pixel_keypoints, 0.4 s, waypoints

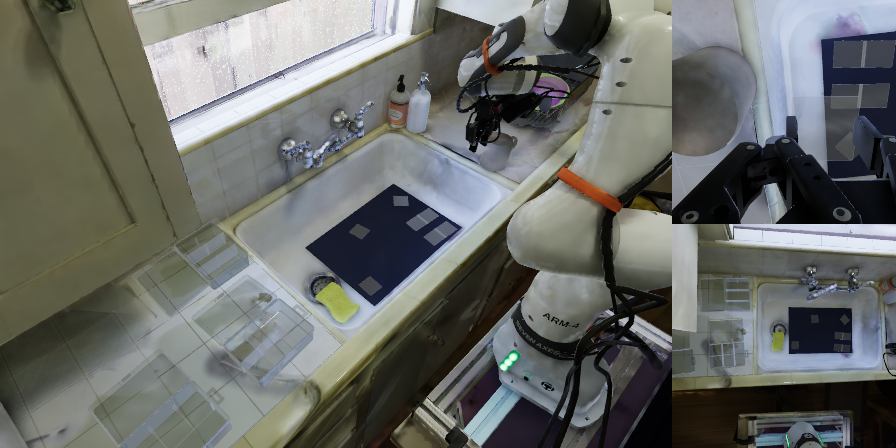R 418 -232 1258, 1 69 73, -79 45 -42, 46. Camera 868, 0 -69 -73

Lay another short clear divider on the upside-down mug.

R667307501658360493652364508
